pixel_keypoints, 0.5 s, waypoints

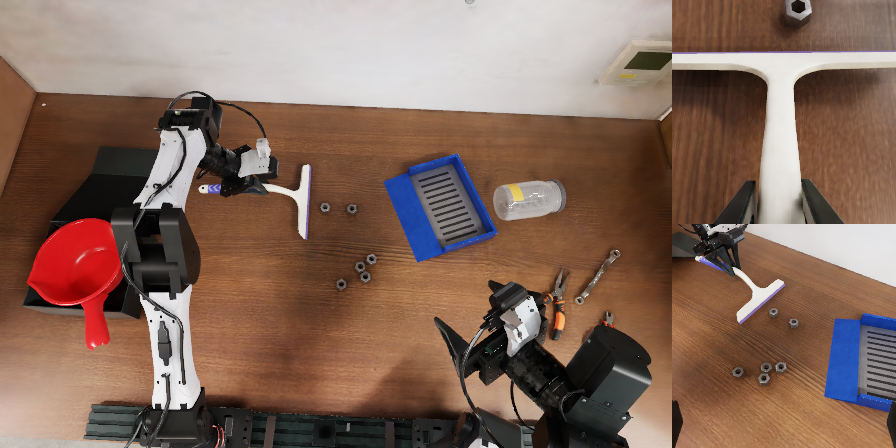R 189 119 603, -47 -53 71, 85 -49 20, 95. L -160 -80 931, 57 35 75, -1 91 -41, 21. Camera 901, 1 -38 -92

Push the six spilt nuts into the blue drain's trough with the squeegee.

R699721500600656500662593500 L393408506430450516432438506
